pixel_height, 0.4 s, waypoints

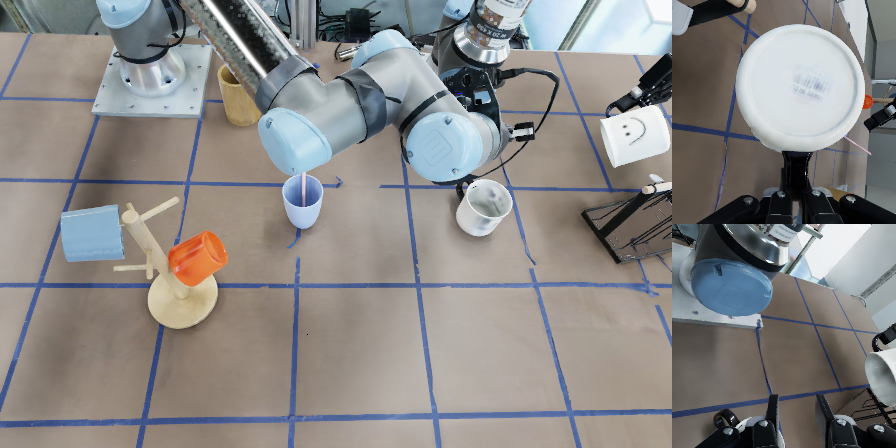R 308 550 499, 55 58 60, 81 -54 -23, 32. L 580 566 606, -77 56 -30, -54 -83 -16, 8. Camera 804, 5 87 50, 100 -6 0

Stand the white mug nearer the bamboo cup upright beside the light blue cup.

R498135254500500500499 L603104250567471563492
